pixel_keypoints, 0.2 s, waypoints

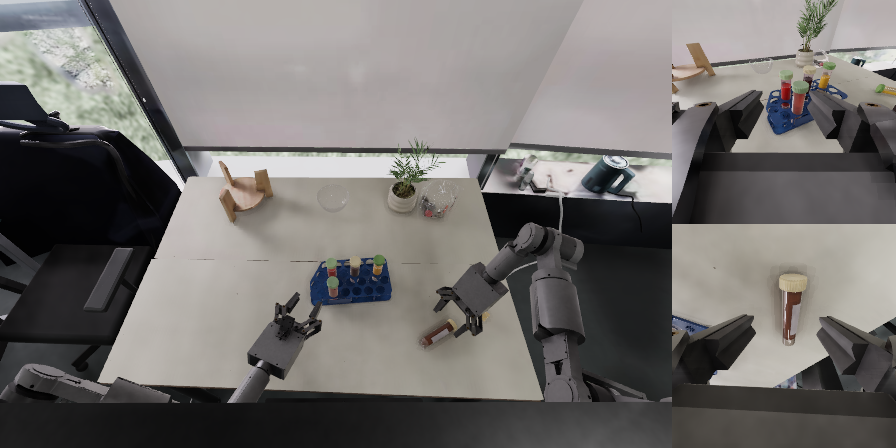R 308 269 883, -25 70 67, 51 68 -53, 68. L -75 206 842, 37 -48 80, 92 29 -25, 52. Base. Camera 945, -2 -60 -80

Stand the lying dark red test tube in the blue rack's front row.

R634614509603633503620665514 L449668500485625499459608501 B500500500
